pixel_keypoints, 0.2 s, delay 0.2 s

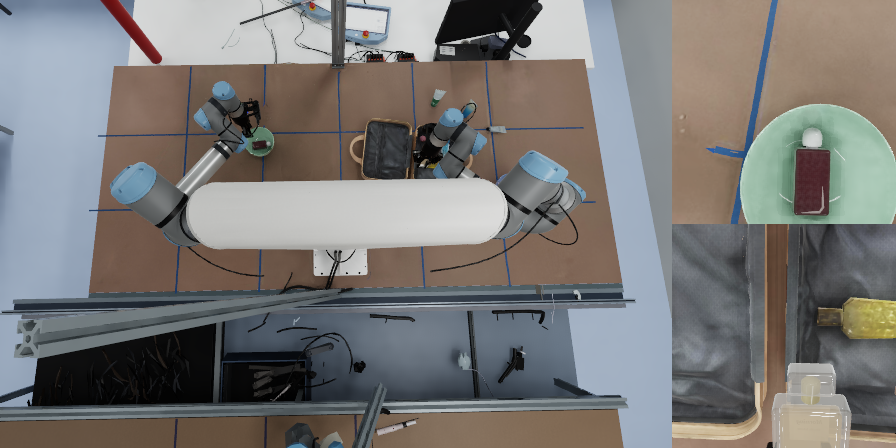R 395 -271 1530, -9 41 91, 99 10 6, 32. L -411 -446 1594, 9 23 97, 17 95 -25, 50. Camera 1620, 0 -18 -98

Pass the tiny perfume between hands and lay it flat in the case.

R595391504586415504591415501 L402344506410373507409353506
